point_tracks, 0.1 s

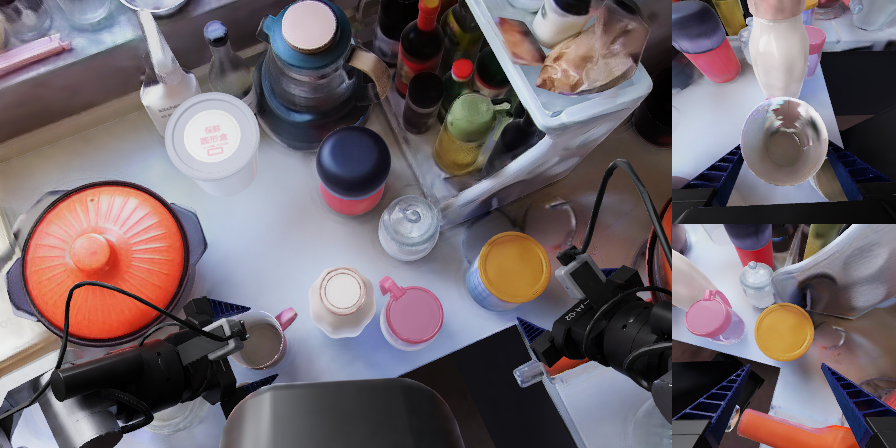R 295 101 932, -36 -23 90, 78 -60 16, 103. L -112 172 974, 70 -13 70, 41 88 -24, 103. Camera 1060, 0 -27 -96
0: (613.8, 329.4, 0.824)
1: (517.0, 325.1, 0.922)
2: (582.3, 269.9, 0.942)
10: (187.1, 366.4, 0.890)
11: (274.8, 383.1, 0.959)
12: (242.4, 304.6, 0.989)

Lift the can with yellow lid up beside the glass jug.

0: (606.8, 326.9, 0.835)
1: (511.9, 323.0, 0.933)
2: (576.6, 268.6, 0.953)
10: (187.1, 367.0, 0.891)
11: (274.8, 383.8, 0.959)
12: (242.3, 305.0, 0.990)
